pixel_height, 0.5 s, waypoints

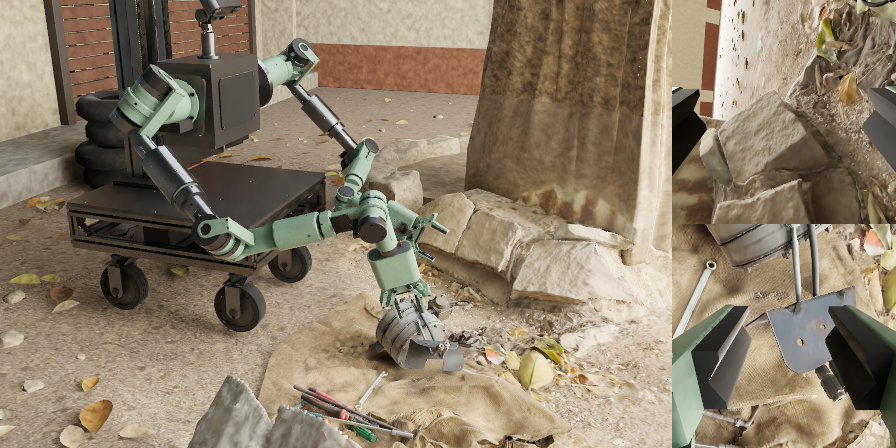R 172 727 1406, 29 90 32, 95 -30 -3, 41. L 301 717 1779, 82 33 -46, -40 92 -5, 75. Camera 962, 0 34 94, 100 0 0

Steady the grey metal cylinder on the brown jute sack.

R420309234502483500502 L432273201520563482500
